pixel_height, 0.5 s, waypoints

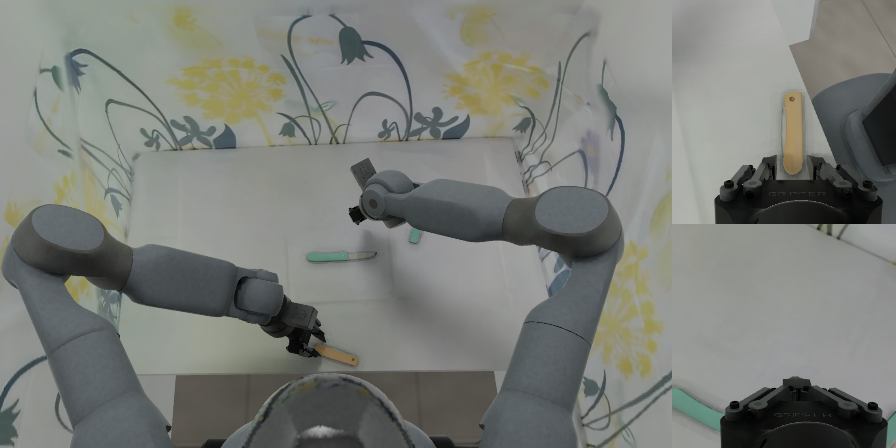R 81 1166 557, -10 94 33, 88 -7 48, 0. L -13 1213 244, 40 91 -13, -30 0 -95, 32. Camera 1237, 2 91 41, 100 -2 0

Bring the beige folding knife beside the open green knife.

R362214071500500500500 L321349008500500500499
